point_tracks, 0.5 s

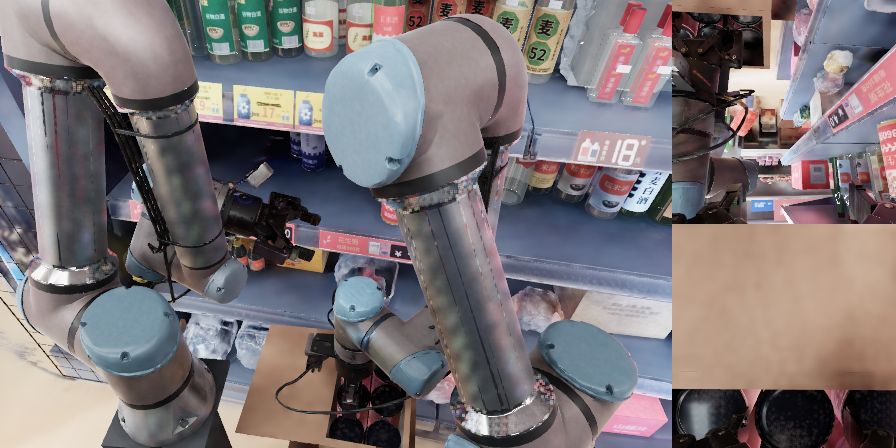R 36 339 892, 0 74 67, 17 -66 73, 77. L -34 25 812, 94 31 16, 9 -67 74, 88. Camera 373, 0 -74 -67
0: (355.3, 361.6, 0.811)
1: (350.2, 417.2, 0.857)
2: (357.1, 371.4, 0.927)
10: (253.6, 217.4, 0.792)
11: (320.7, 218.4, 0.852)
12: (313.3, 259.5, 0.773)

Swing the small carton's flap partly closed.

0: (356.0, 349.8, 0.784)
1: (350.8, 407.7, 0.830)
2: (357.7, 361.6, 0.900)
10: (253.5, 217.3, 0.792)
11: (320.6, 218.5, 0.851)
12: (313.2, 259.4, 0.773)
